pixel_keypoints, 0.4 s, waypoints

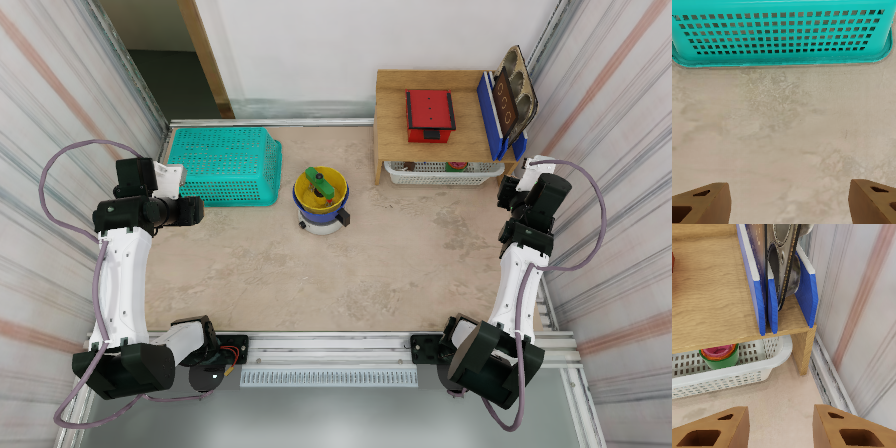R 426 -99 856, 26 -58 77, 96 22 -17, 25. L -351 -35 850, 1 -9 100, 100 0 -1, 49. Camera 960, -1 -48 -88

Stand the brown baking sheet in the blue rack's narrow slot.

R683481497664435496681439499 L324481500366478500334478500
